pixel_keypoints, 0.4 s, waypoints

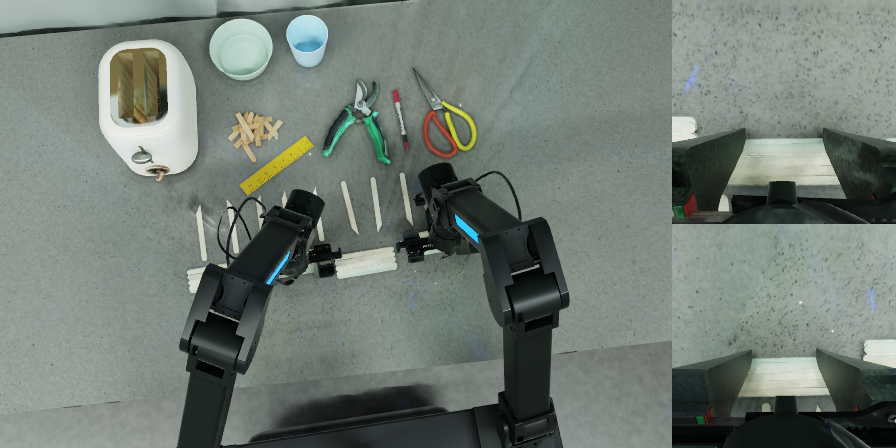R 193 56 1324, 1 37 93, -99 15 -5, 65. L -73 98 1314, 3 37 93, -99 16 -4, 65. Camera 1317, 0 -22 -97

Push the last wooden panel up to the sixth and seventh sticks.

R602517473618545475570558475 L454533478437570481481559481
